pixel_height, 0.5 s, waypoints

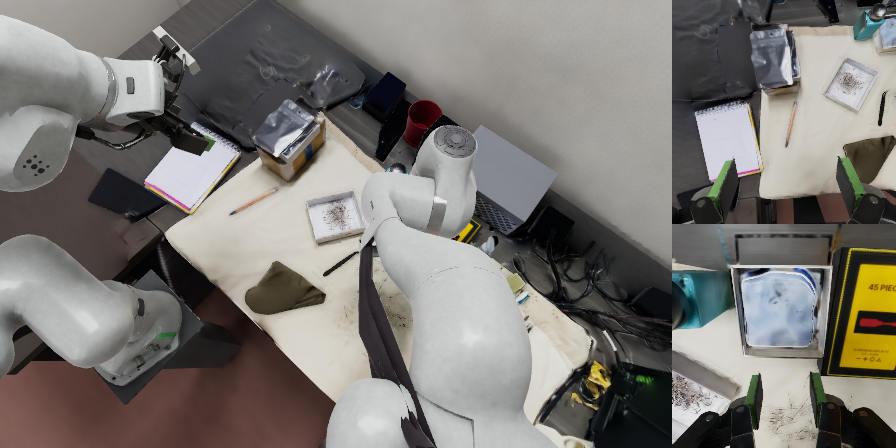R 181 893 334, -2 100 1, 81 2 -59, 45. L -247 603 388, 30 90 32, 72 1 -70, 87. Camera 987, 0 94 33, 100 0 0

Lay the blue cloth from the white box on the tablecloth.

R407217035498504498501
